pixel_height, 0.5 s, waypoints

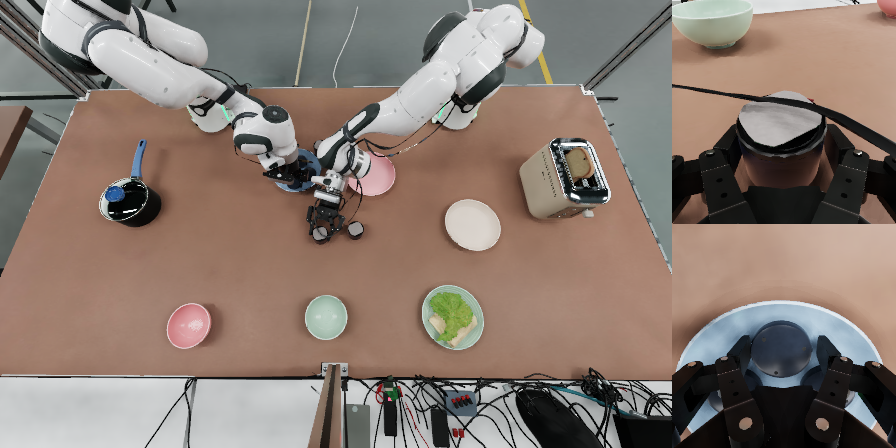R -186 926 504, -3 100 -7, -98 -1 21, 67. L -73 917 278, -30 37 -88, -95 1 33, 67. Camera 940, -1 94 33, 100 1 0

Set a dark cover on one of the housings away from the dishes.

R294183010502501497494 L320236023500500500494
